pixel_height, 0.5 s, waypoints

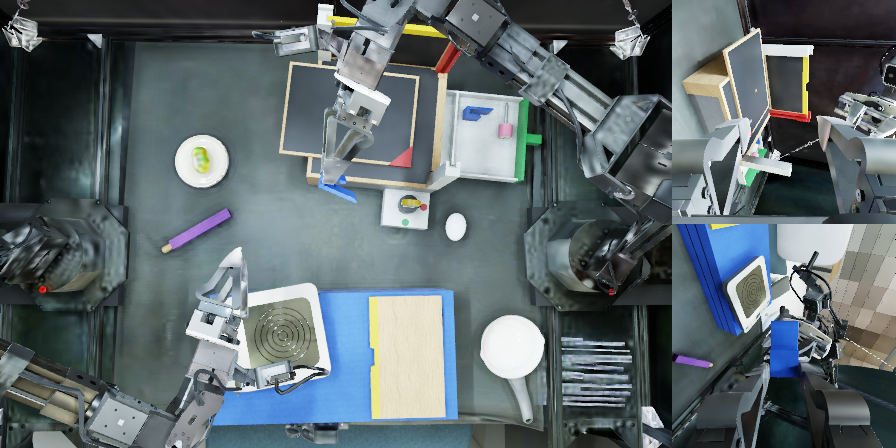R 4 522 101, -42 40 -81, 2 -89 -45, 26. L -115 593 -6, 31 28 91, 8 -96 27, 52. Camera 848, 2 100 8, 100 -2 0

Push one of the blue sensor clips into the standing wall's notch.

R282192303487501511474 L246264256522500501499
